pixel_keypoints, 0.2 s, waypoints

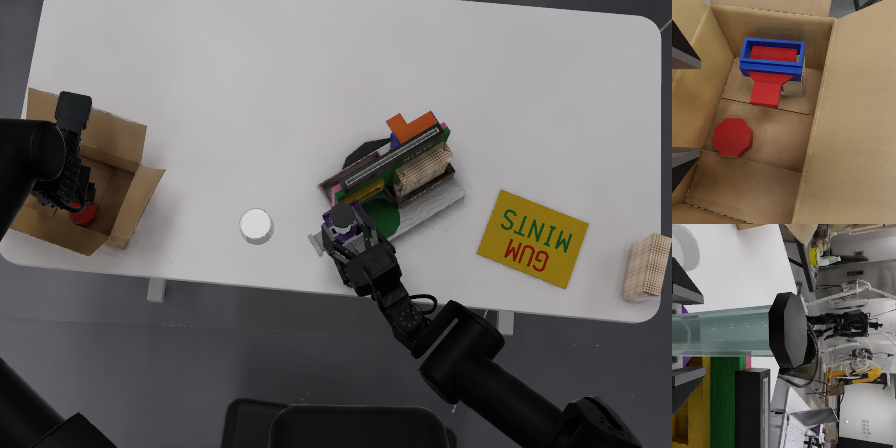R 8 -1 1322, -50 -76 42, 85 -52 9, 48. L -455 -49 1331, -30 18 94, 94 19 27, 61. Camera 1420, 0 -23 -97

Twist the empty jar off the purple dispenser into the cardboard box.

R530598497486518498497507496 L227431500254463501201449499
